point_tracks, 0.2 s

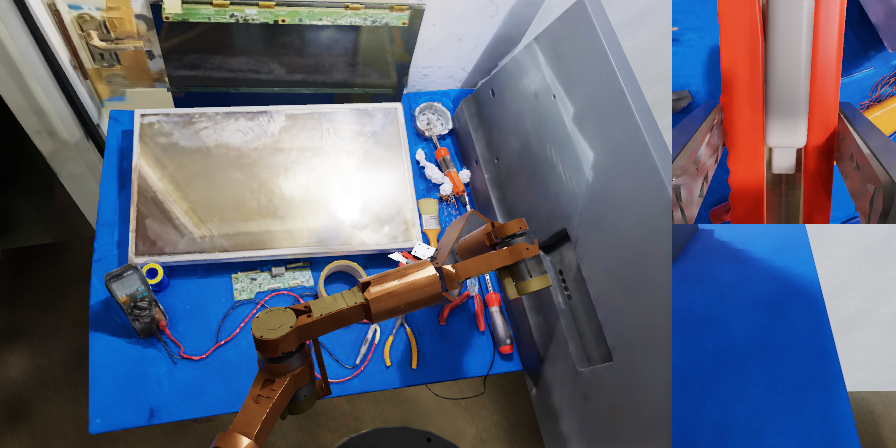R 564 33 1007, -19 -70 69, 98 -13 14, 84. L 164 91 966, -24 29 92, 51 -77 38, 33. Camera 977, 9 -39 -92
0: (671.1, 290.6, 0.924)
1: (606.7, 245.2, 1.000)
2: (655.7, 237.7, 1.014)
10: (454.8, 258.0, 0.856)
11: (431.6, 261.7, 0.977)
12: (418.6, 285.2, 0.956)

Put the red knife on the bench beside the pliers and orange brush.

0: (671.1, 290.6, 0.924)
1: (606.7, 245.2, 1.000)
2: (655.7, 237.8, 1.014)
10: (452.3, 259.6, 0.870)
11: (429.3, 264.3, 0.990)
12: (417.9, 285.2, 0.972)
